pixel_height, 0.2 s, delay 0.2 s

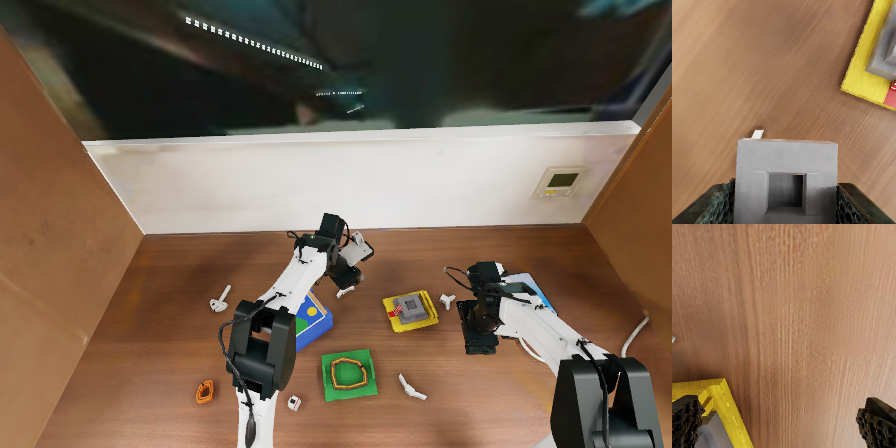R 311 796 367, 0 99 17, -1 17 -99, 74. L 21 748 516, 41 87 29, 54 3 -84, 42. Camera 882, -2 72 69, 100 3 0

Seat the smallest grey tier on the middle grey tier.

R468333086500500500500 L378282125499519498488
